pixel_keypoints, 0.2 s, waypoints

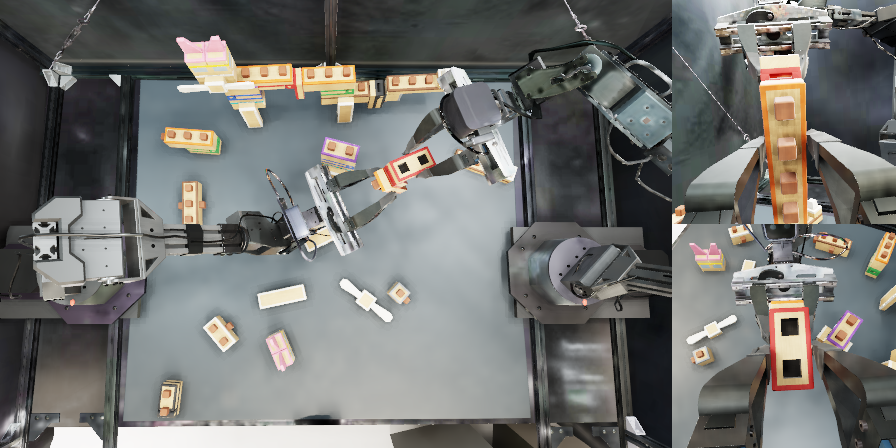R 113 -87 566, -70 38 61, -42 -91 9, 30. L 76 -63 630, 78 -41 -47, 42 90 -8, 31. Camera 850, 2 -11 -99

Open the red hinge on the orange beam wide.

R645339431580415489574395484 L488486501551446504545429500
